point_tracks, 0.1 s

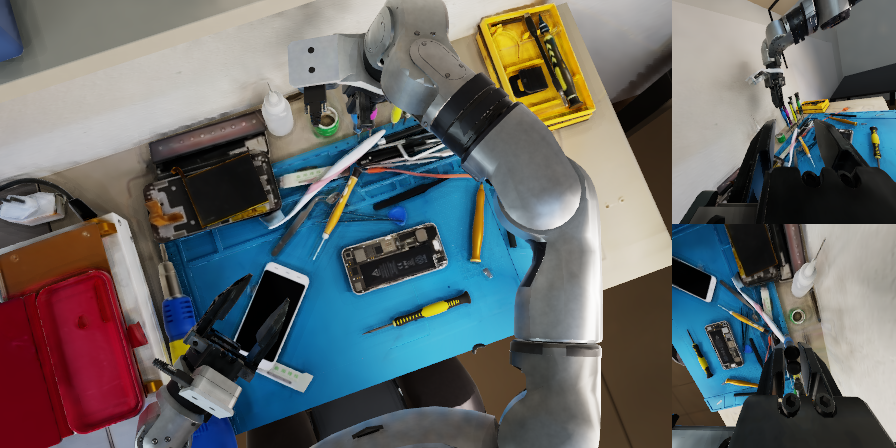R 19 -135 763, -26 19 95, -6 -98 18, 15. L -73 72 702, 60 -80 -1, 77 58 25, 40. Camera 867, 0 -17 -99
0: (389.4, 54.6, 0.649)
1: (354.3, 116.0, 0.760)
2: (352.1, 85.5, 0.766)
10: (191.4, 390.5, 0.703)
11: (286.9, 312.2, 0.709)
12: (238.8, 278.8, 0.694)

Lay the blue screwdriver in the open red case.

0: (387.2, 47.7, 0.631)
1: (351.3, 107.0, 0.742)
2: (349.7, 86.5, 0.746)
10: (193.5, 387.3, 0.703)
11: (288.8, 308.8, 0.709)
12: (241.2, 275.7, 0.694)
